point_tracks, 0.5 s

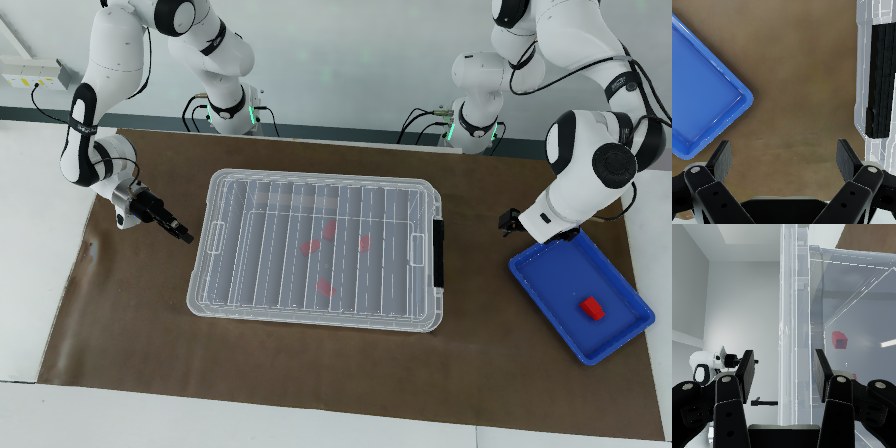R -381 28 1207, 82 52 -24, 1 41 91, 51. L 415 28 1045, -3 35 94, -98 -19 4, 87. Camera 1286, 0 -40 -92
0: (152.1, 210.6, 1.236)
1: (182.0, 229.4, 1.175)
2: (190.3, 240.2, 1.239)
10: (549.2, 217.0, 0.932)
11: (500.5, 232.0, 1.047)
12: (549.0, 241.3, 1.042)

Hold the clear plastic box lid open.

0: (168.3, 211.7, 1.236)
1: (199.4, 231.0, 1.177)
2: (206.2, 241.0, 1.238)
